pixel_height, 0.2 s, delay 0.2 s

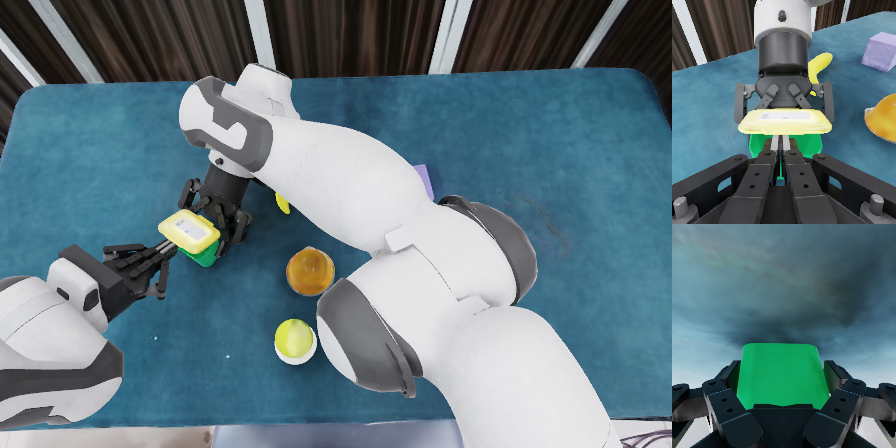R -256 833 328, -43 64 -63, 83 0 -56, 72. L -291 752 280, 47 49 73, 83 2 -55, 1. Camera 857, -2 92 40, 100 2 0

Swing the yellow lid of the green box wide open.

R204241021500500500460 L186218135498502498499
